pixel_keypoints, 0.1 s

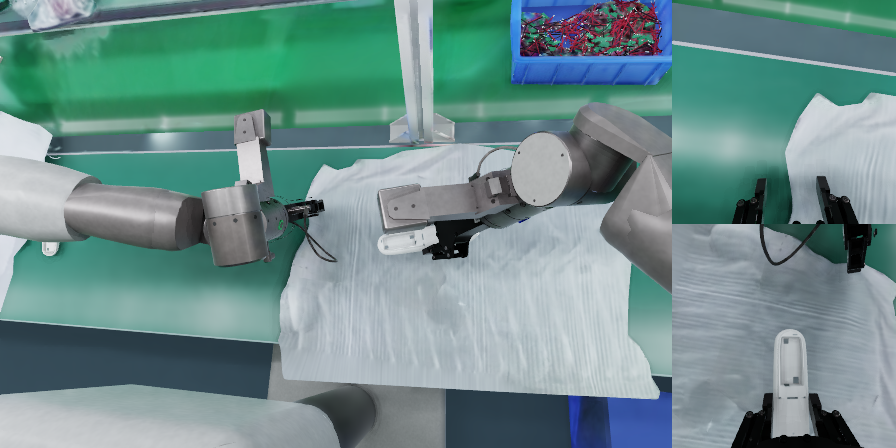R 135 18 626, -30 28 91, -11 -96 26, 34. L -58 -25 729, 24 -11 96, 95 -16 -26, 47. Camera 697, -21 -29 -93

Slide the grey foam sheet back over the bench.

R642481500593528507591508493 L442491515485476514451485512
